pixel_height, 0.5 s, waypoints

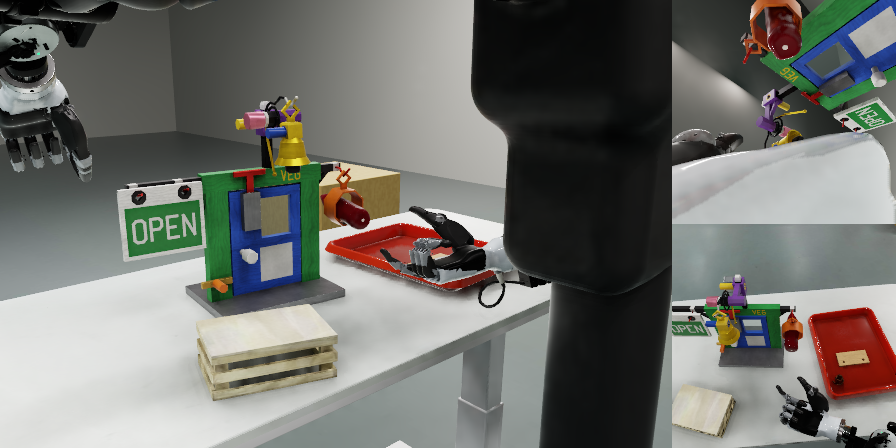R 97 248 919, -81 -44 39, -58 72 -39, 72, tips -28 91 193, -32 185 211, -42 112 160, -63 117 152, -84 123 145. L -318 137 769, 41 87 28, -57 1 82, 21, tips 23 121 188, 24 179 198, 32 129 148, 54 134 141, 75 138 136. Camera 391, 0 25 97, 100 0 0

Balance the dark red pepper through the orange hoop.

done
